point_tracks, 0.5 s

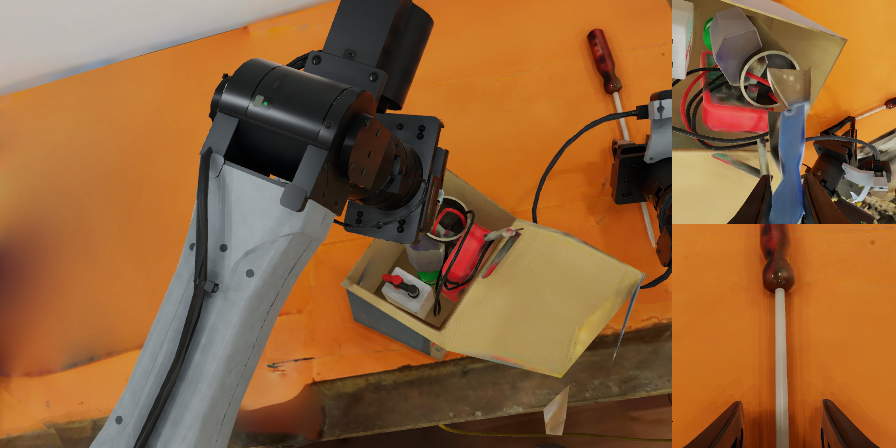R 391 -104 695, 7 -55 83, 98 -12 -16, 39. L 86 -28 500, 50 12 86, 21 -98 2, 17. Camera 713, -20 -31 -93
0: (675.7, 190.7, 0.595)
1: (610.0, 148.2, 0.700)
2: (657.7, 142.0, 0.690)
10: (372.0, 167.3, 0.396)
11: (431.5, 175.6, 0.500)
12: (423.4, 213.5, 0.499)

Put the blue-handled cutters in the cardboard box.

0: (667.9, 183.7, 0.614)
1: (604.4, 141.3, 0.717)
2: (650.8, 134.3, 0.707)
10: (398.3, 173.1, 0.467)
11: (435.8, 202.5, 0.573)
12: (431.7, 220.1, 0.569)
